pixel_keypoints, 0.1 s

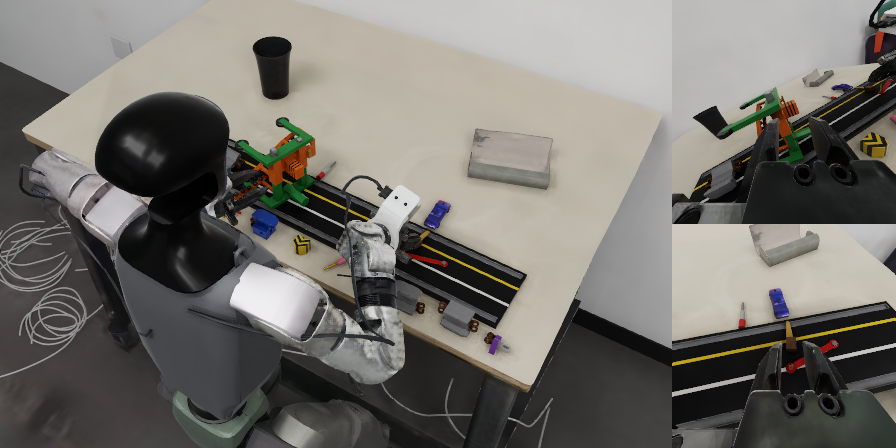R 126 22 1174, 58 -4 82, 71 52 -48, 22. L -136 -74 1181, 81 -42 42, 55 79 -27, 32. Camera 923, 0 -68 -73

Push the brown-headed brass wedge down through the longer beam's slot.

R535525500562509501583530499 L365483511433452509413420516
